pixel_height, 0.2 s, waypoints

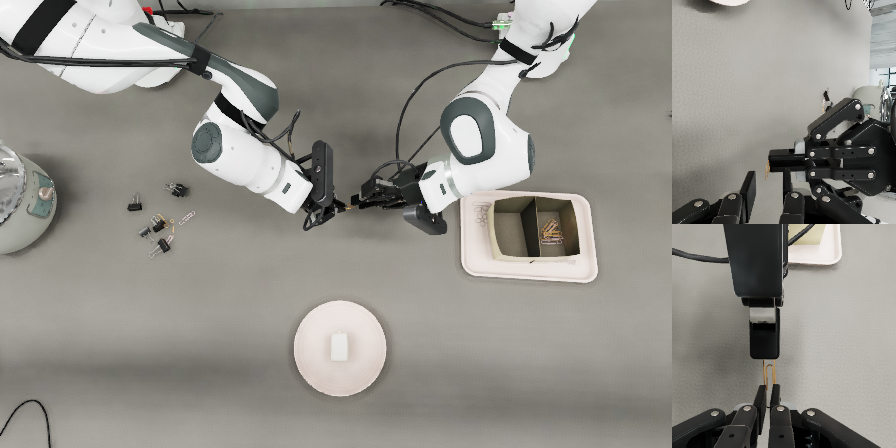R -35 905 363, 57 82 1, 0 0 -100, 9. L 12 883 366, -82 57 0, -57 -82 1, 27. Camera 1035, -4 94 34, 100 4 0

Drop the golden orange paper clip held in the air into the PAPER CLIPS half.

R339206132500500500492 L358202150500501500499
